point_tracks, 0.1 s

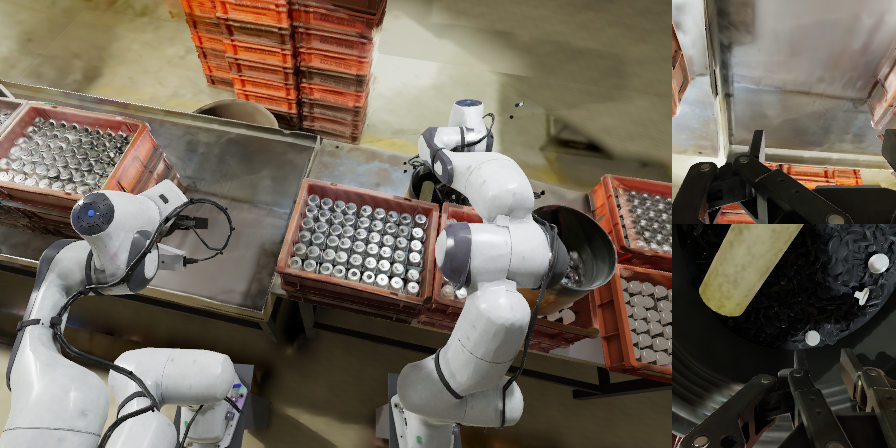R 379 -70 1194, 9 72 69, 95 -28 17, 30. L -376 -3 918, 2 4 100, -100 -7 3, 88. Camera 1192, 1 -49 -87
0: (457.9, 172.2, 1.112)
1: (445.8, 204.6, 1.190)
2: (459.6, 200.5, 1.198)
10: (161.1, 220.6, 0.798)
11: (163.7, 221.5, 0.919)
12: (206.6, 224.4, 0.916)

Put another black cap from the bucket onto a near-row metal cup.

0: (457.4, 174.8, 1.121)
1: (446.4, 206.4, 1.200)
2: (458.3, 202.8, 1.207)
